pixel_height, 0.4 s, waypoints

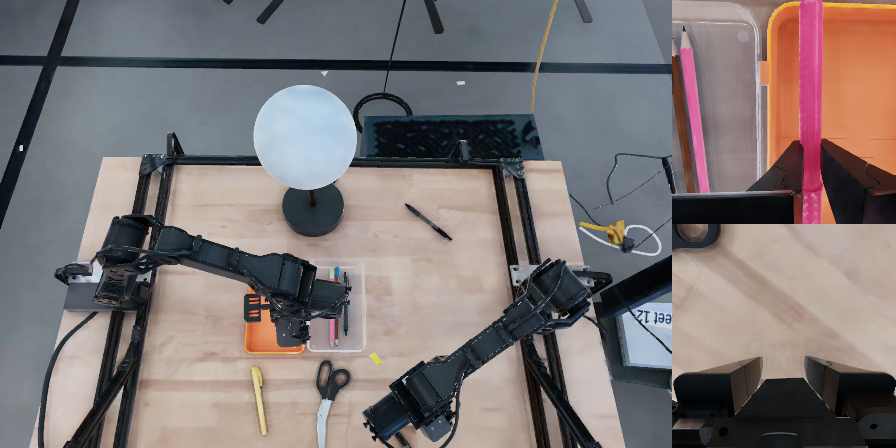R 151 1012 80, -1 100 0, 80 1 60, 38. L -78 976 247, 0 100 1, -100 0 -6, 9. Camera 1051, 1 91 42, 100 -1 0

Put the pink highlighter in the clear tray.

R402409033500497500501 L321297077500506499491
